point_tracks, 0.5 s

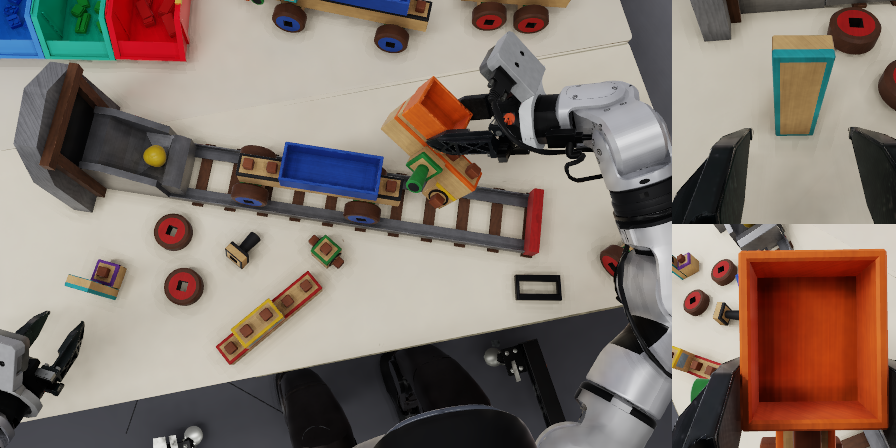R 121 -109 644, -82 -3 57, 43 -70 58, 52. L -340 124 720, 24 -68 69, 96 26 -7, 43. Camera 822, 0 -23 -97
0: (557.7, 118.3, 0.576)
1: (434.4, 146.1, 0.624)
2: (455.1, 107.0, 0.665)
10: (-1.0, 412.2, 0.637)
11: (84.6, 331.2, 0.718)
12: (37.2, 317.3, 0.723)

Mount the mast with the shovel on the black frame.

0: (557.7, 118.3, 0.576)
1: (440.6, 134.4, 0.635)
2: (449.5, 117.6, 0.653)
10: (8.7, 400.1, 0.645)
11: (93.4, 321.5, 0.726)
12: (42.9, 307.3, 0.731)
